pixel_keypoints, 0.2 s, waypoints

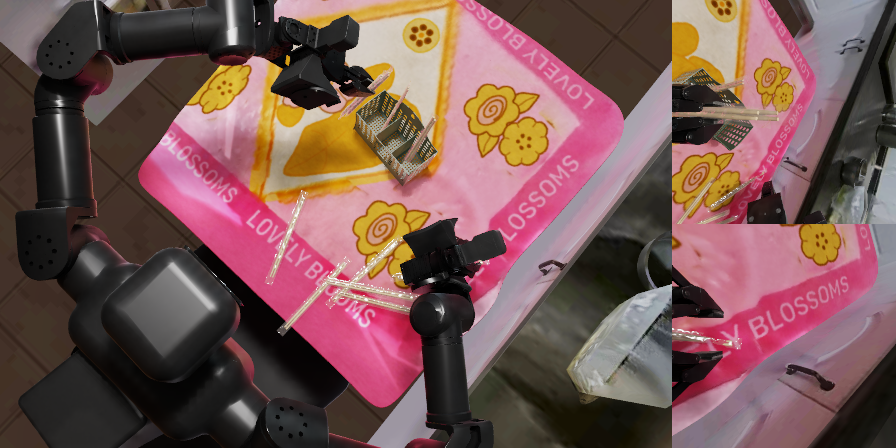R 286 70 1381, 55 -4 84, 33 93 -17, 33. L 57 -261 1243, 75 25 61, -12 96 -25, 10. Camera 1473, 0 -17 -99

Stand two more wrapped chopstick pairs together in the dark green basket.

R613556503629532505638570504 L483268500534301500532287498
